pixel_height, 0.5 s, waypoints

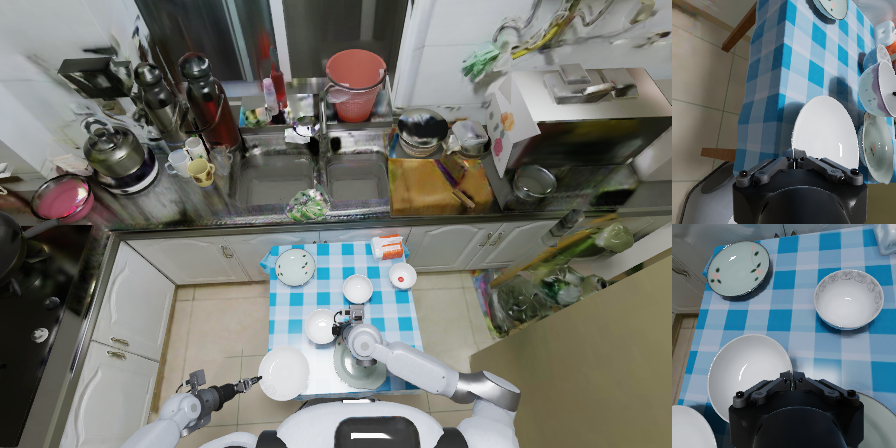R 17 1256 305, -22 90 39, 97 18 13, 4. L -247 1301 134, 57 73 37, 74 -65 15, 2. Camera 1363, 1 87 49, 100 -1 0

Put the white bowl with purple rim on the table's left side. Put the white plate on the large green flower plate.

R333328055500497499496 L260378062500500500498
